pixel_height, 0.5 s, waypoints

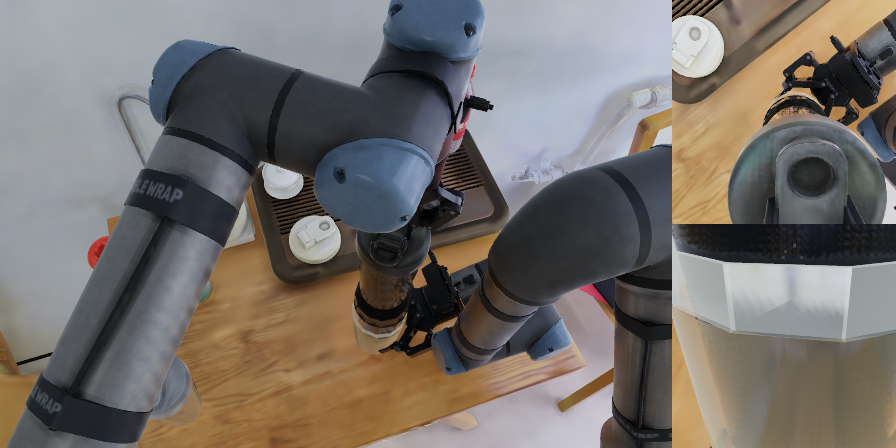R 68 980 335, -89 34 -29, -31 0 95, 78. L 74 596 340, 0 100 -1, 94 0 -34, 34. Camera 1007, 0 87 50, 100 0 0

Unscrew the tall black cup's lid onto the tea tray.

R373330027500500500460 L391245357500499500466
